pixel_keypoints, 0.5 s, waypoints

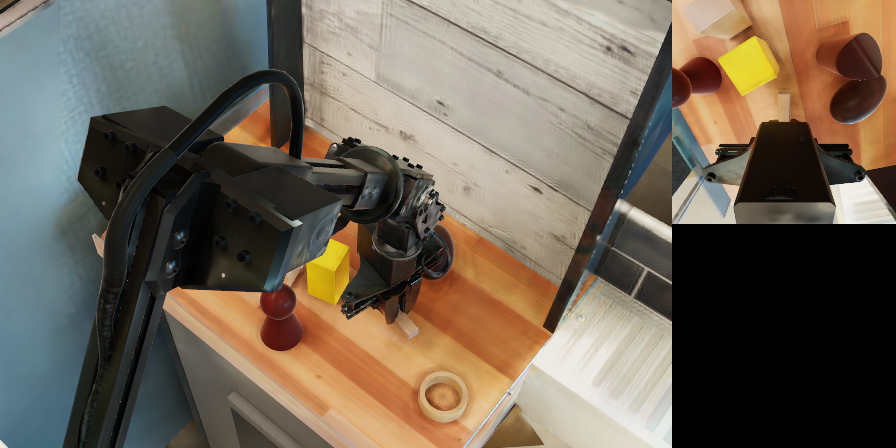R 48 68 733, 0 58 82, 82 -47 33, 10. Camera 672, 0 -58 -81

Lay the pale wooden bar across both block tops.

R519345335524473380541447373
